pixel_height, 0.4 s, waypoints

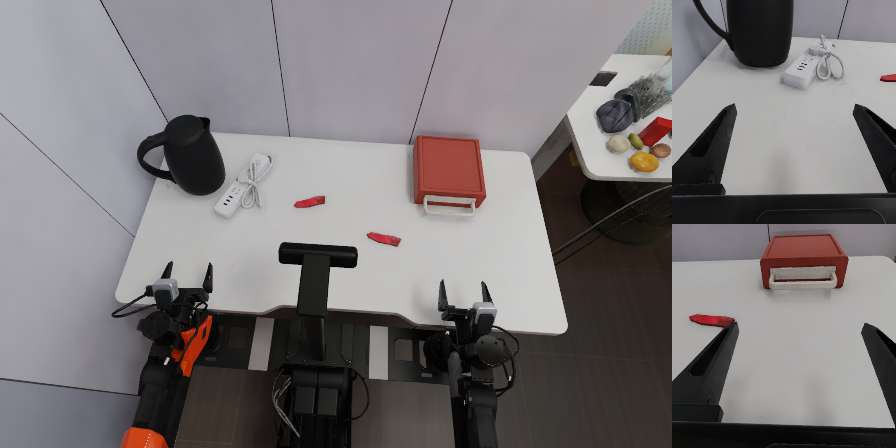R 321 843 286, 4 4 100, 100 5 -4, 94. L -341 848 331, 1 7 100, 100 -5 -1, 94. Camera 961, 2 88 47, 100 -2 0

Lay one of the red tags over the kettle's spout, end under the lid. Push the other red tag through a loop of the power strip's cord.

R459282123488491489456 L193257141486510512456
